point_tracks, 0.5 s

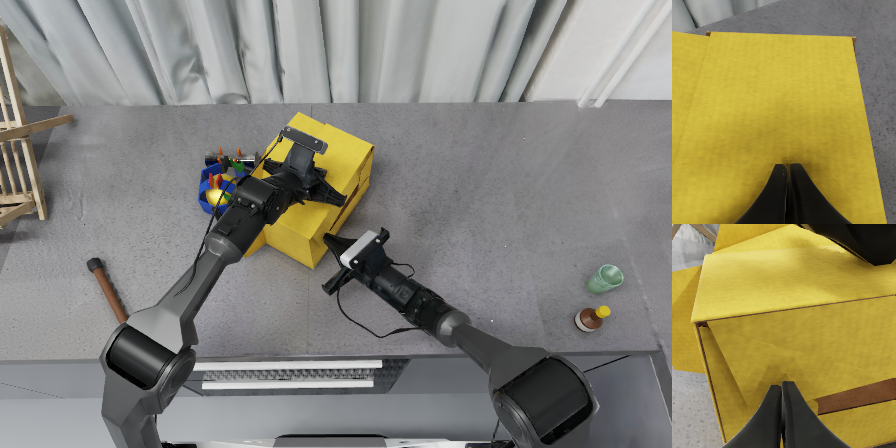R -13 31 853, -71 -49 50, 69 -63 35, 0. L -29 -94 854, 38 -26 89, 87 44 -24, 0. Camera 864, 0 -47 -88
0: (377.1, 275.1, 0.793)
1: (325.6, 243.6, 0.849)
2: (332.9, 236.8, 0.856)
10: (291.0, 186.5, 0.748)
11: (325.1, 176.7, 0.852)
12: (316.1, 172.3, 0.857)

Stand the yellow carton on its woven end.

0: (396.7, 291.0, 0.747)
1: (345.5, 255.7, 0.815)
2: (353.5, 248.8, 0.821)
10: (287.4, 182.0, 0.720)
11: (321.6, 174.6, 0.826)
12: (312.2, 170.1, 0.831)
